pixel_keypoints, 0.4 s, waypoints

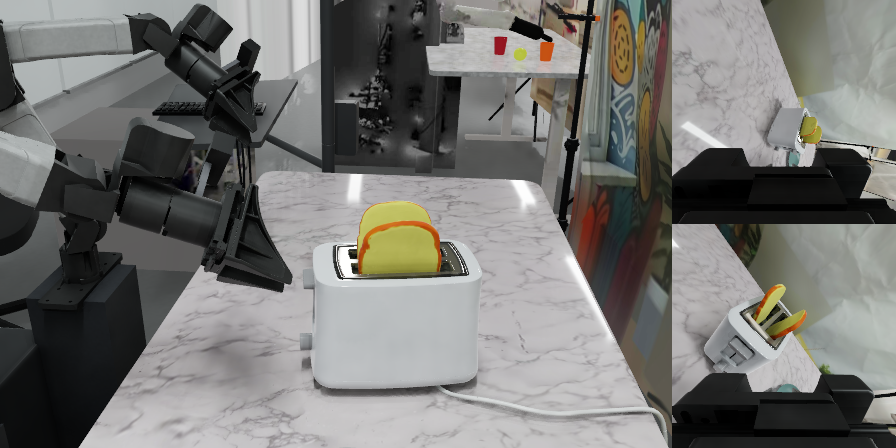R -68 67 783, 92 30 25, 36 -36 -86, 30. L -144 -147 1074, 78 62 -11, 36 -58 -73, 30. Camera 561, 0 -92 -40

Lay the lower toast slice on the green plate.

R405437642488481625492487619 L356299500416348498408383502
